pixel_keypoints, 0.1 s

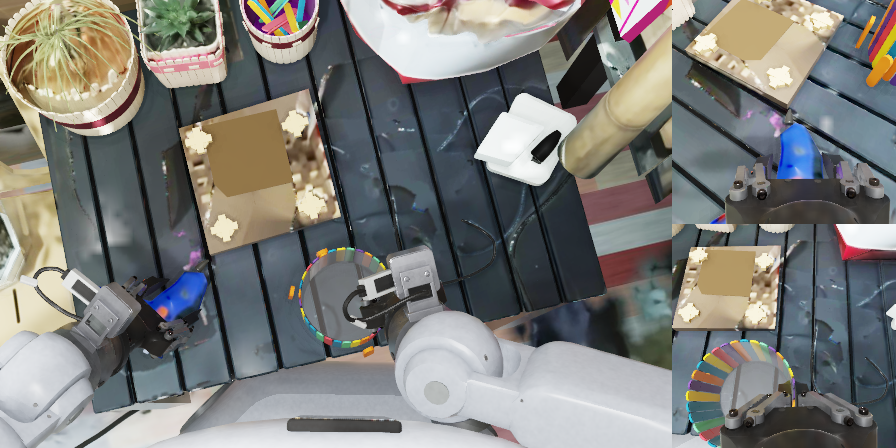R 59 63 1151, -13 -22 97, 95 -30 6, 4. L -196 93 1232, 33 -21 92, 74 66 -12, 56. Camera 1240, 0 -18 -98

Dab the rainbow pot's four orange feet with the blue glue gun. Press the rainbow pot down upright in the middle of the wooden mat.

R569627500541581500558574499 L296653500356624502336596498
